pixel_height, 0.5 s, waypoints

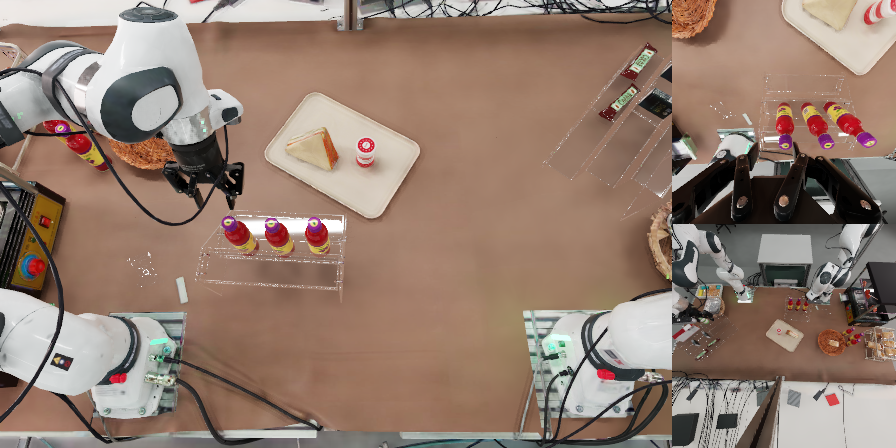R -251 708 291, -2 94 -34, 100 1 -3, 58. Camera 1008, -3 94 33, 100 3 0

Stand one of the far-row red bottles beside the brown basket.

R223211293500500500500
